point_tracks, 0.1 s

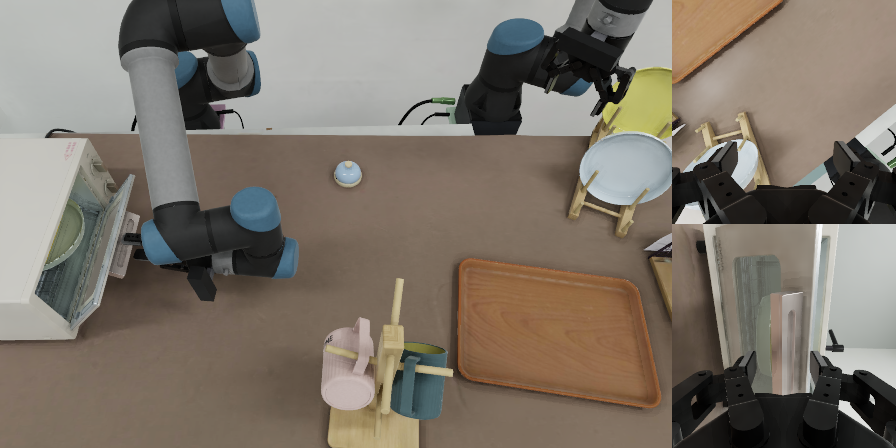R -374 44 905, -99 -7 8, -3 -55 -84, 50. L 436 -229 887, 0 56 83, -73 -56 38, 85. Camera 918, 1 -55 -83
0: (199.4, 251.9, 0.896)
1: (144.1, 256.3, 0.934)
2: (130.3, 237.6, 0.876)
10: (601.2, 43.2, 0.788)
11: (546.1, 87.2, 0.908)
12: (598.5, 113.3, 0.867)

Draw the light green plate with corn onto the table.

0: (193.9, 244.4, 0.880)
1: (145.4, 255.8, 0.936)
2: (122.4, 232.6, 0.865)
10: (601.1, 43.2, 0.788)
11: (546.0, 87.2, 0.908)
12: (598.5, 113.3, 0.867)
